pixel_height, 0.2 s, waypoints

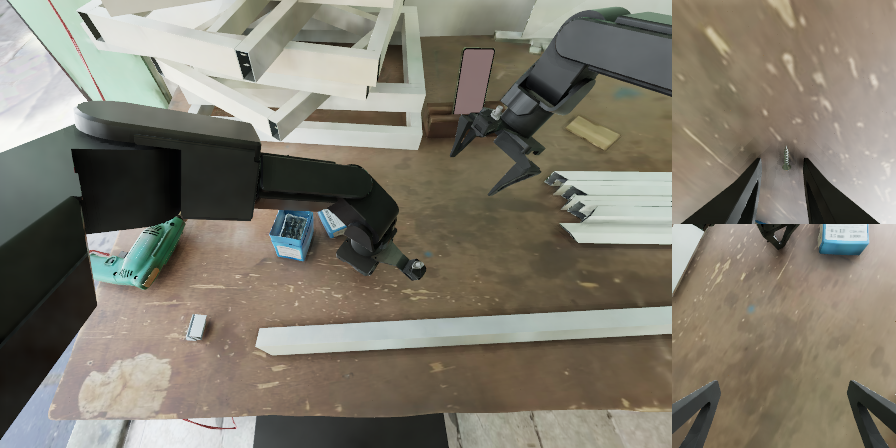R 241 416 353, -42 88 -22, -46 1 89, 99. L 45 548 235, -1 100 1, -58 0 -82, 32. Base. Camera 560, -1 86 51, 100 2 0

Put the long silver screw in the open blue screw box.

R474170143500500500500 L364263011500500499499 B500500500
